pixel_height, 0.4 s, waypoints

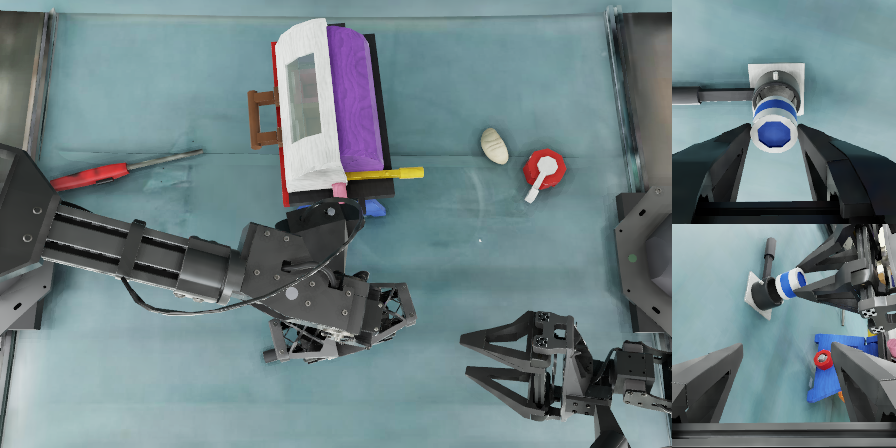R 160 678 23, -94 32 12, -22 -84 50, 59. L 6 708 60, 0 100 0, 96 0 27, 31. Camera 783, 0 97 26, 100 0 0

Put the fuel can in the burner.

R469369102496498500501 L341329072500500499469
